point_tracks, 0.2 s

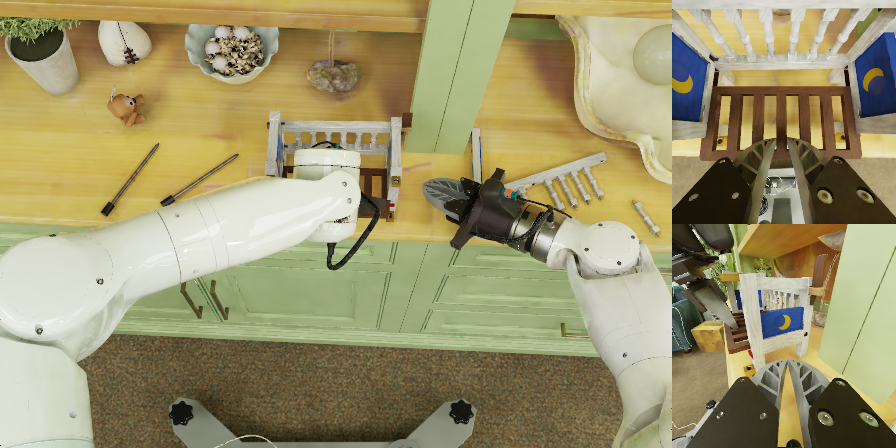R 149 -57 1109, -81 -38 44, 54 -77 33, 0. L -4 -31 1094, 0 1 100, 100 3 0, 12. Camera 1048, 0 -40 -92
0: (498.4, 216.2, 1.055)
1: (426.2, 192.7, 1.105)
2: (432.5, 183.3, 1.112)
10: (332.6, 201.1, 0.974)
11: (343.3, 204.3, 1.094)
12: (323.2, 203.7, 1.094)

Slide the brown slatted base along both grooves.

0: (498.4, 216.2, 1.055)
1: (426.2, 192.7, 1.105)
2: (432.5, 183.2, 1.112)
10: (333.9, 197.4, 0.976)
11: (341.0, 200.8, 1.096)
12: (328.3, 200.4, 1.096)
